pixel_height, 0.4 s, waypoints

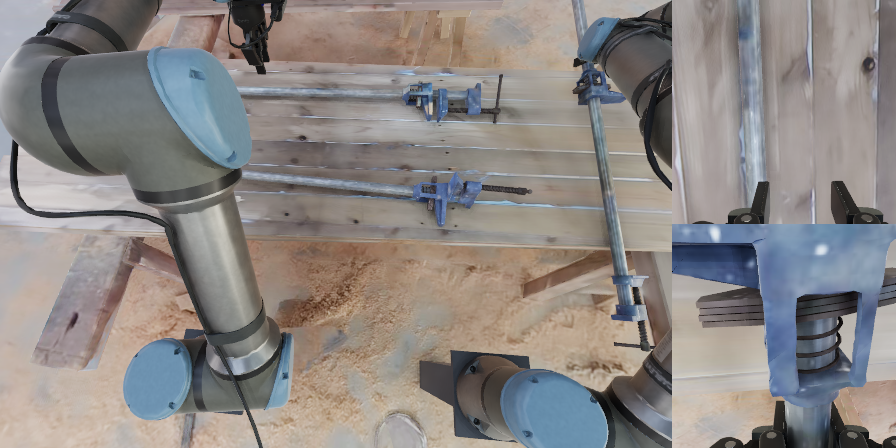R 630 663 710, -16 89 44, -99 -17 -1, 26. L -215 608 684, 2 100 -10, -10 -10 -99, 44. Camera 758, -4 93 36, 100 4 0

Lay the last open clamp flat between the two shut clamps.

R569053129508491495474 L263064150500500500499
